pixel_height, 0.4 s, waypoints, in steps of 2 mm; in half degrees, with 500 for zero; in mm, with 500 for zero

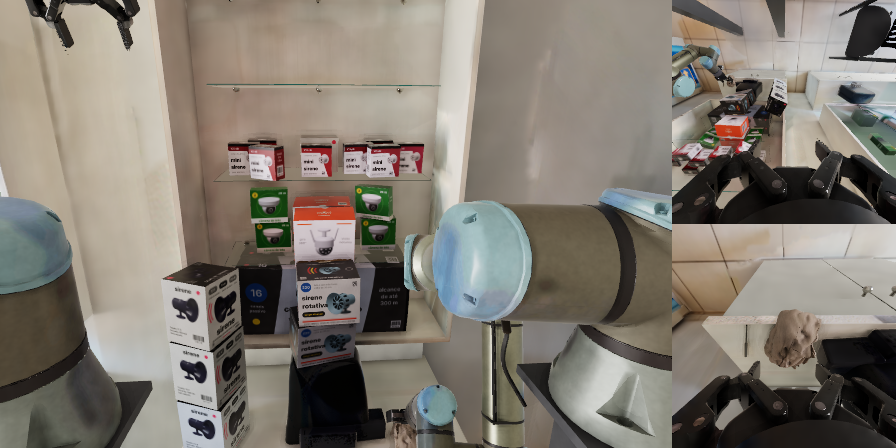R 204 791 869, -1 73 68, -100 0 -2, 87. L -379 -105 679, -2 88 47, -100 2 -8, 87. Camera 856, 0 27 96, 100 0 0

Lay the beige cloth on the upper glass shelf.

R411425032513514500501
